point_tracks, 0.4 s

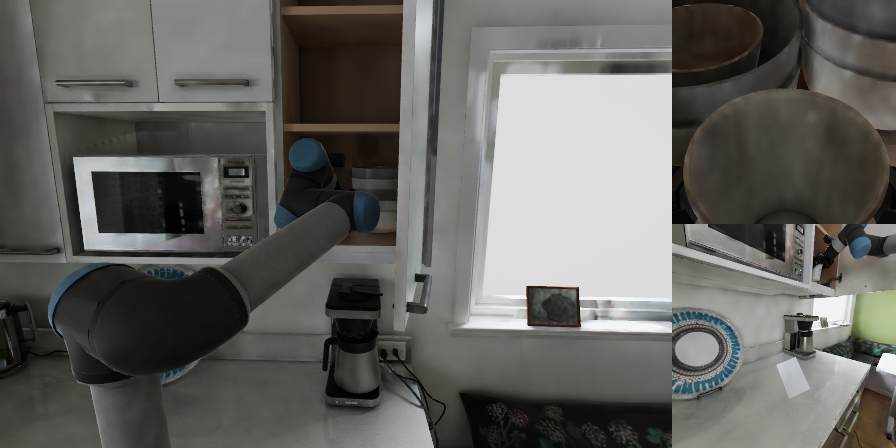R -3 -50 1049, 20 33 92, 97 5 -23, 72. Camera 803, 0 -98 -19
0: (325.2, 188.0, 0.939)
1: (319.0, 205.4, 1.060)
2: (351.1, 206.6, 1.039)

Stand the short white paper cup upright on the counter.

0: (324.6, 187.9, 0.906)
1: (318.7, 205.8, 1.028)
2: (351.8, 207.1, 1.006)
